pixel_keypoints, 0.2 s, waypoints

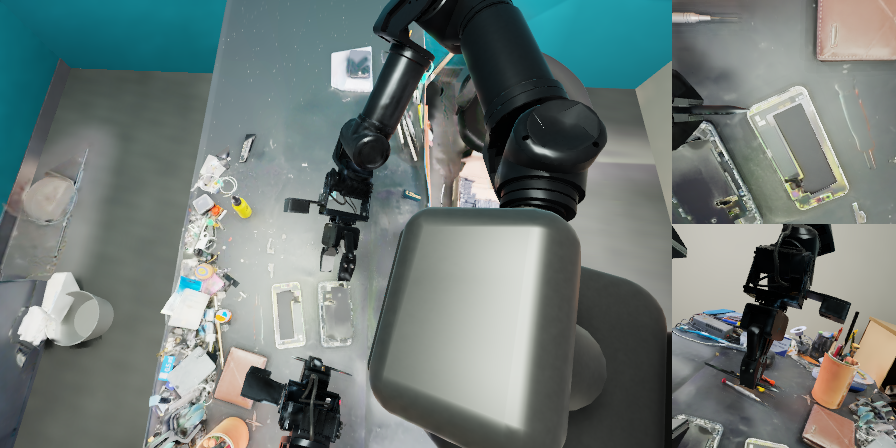R -6 123 687, -15 99 -3, -33 -2 94, 106. L -52 320 747, -4 -2 100, 30 -95 -1, 6. Camera 897, 0 -29 -96

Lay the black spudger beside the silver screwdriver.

R506502500509596496489578504 L476747526479712523477723519
